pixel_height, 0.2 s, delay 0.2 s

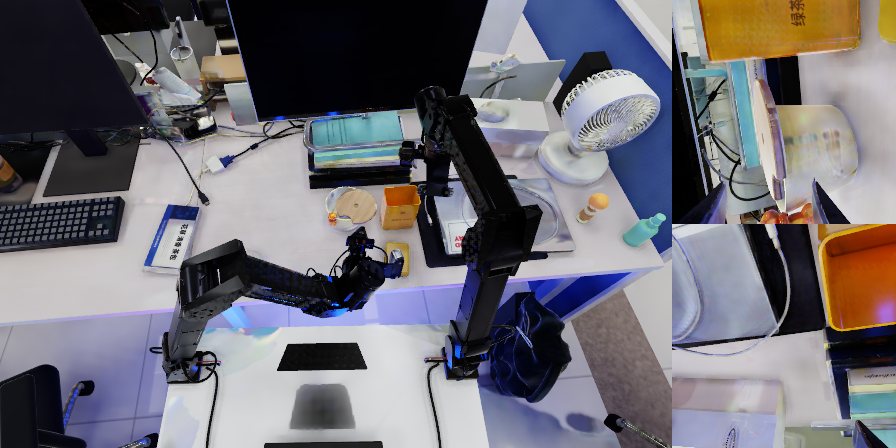R 222 726 590, 19 94 28, -97 13 20, 88. L 43 819 455, 15 26 95, -7 96 -26, 41. Camera 914, -2 86 51, 100 2 0

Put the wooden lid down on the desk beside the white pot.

R437165191502499500501 L361236095500501500499
